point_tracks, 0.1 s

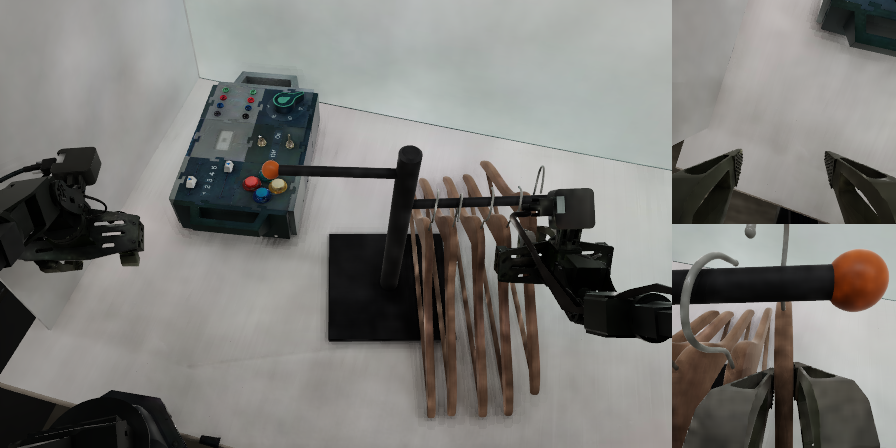R 286 14 797, -1 -39 92, 100 -2 0, 12. L -323 52 751, -5 37 93, 99 -7 8, 68. Camera 835, 0 -57 -82
0: (560.1, 271.3, 0.686)
1: (517.8, 233.5, 0.797)
2: (539.0, 233.1, 0.797)
10: (71.0, 230.9, 0.640)
11: (137.7, 259.2, 0.755)
12: (73.2, 263.7, 0.747)

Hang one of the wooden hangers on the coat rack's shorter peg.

0: (561.9, 266.2, 0.683)
1: (523.8, 227.2, 0.793)
2: (537.4, 227.0, 0.792)
10: (70.8, 231.0, 0.640)
11: (137.7, 259.1, 0.755)
12: (73.2, 263.6, 0.748)
